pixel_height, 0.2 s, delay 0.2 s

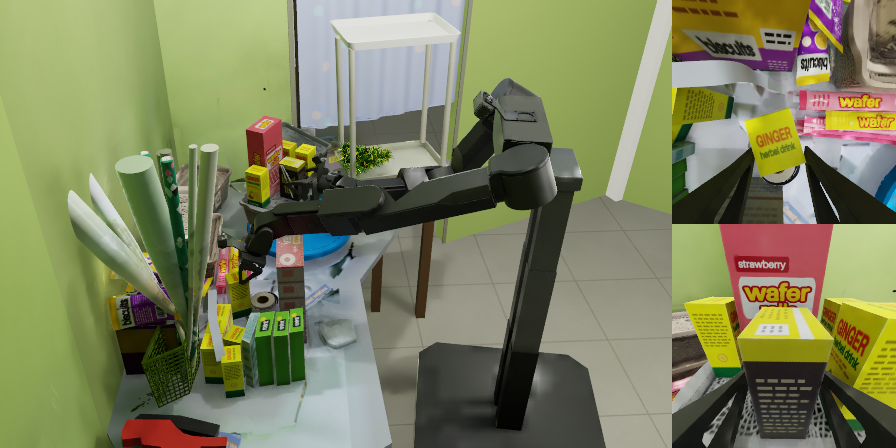R -127 1074 1817, -90 6 43, 43 -2 90, 72. L -258 1160 1448, -42 91 -5, -12 -1 99, 52. Camera 1254, 0 56 83, 100 0 0

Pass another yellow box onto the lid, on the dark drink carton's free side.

R304182181500500500501 L241267120500500500492
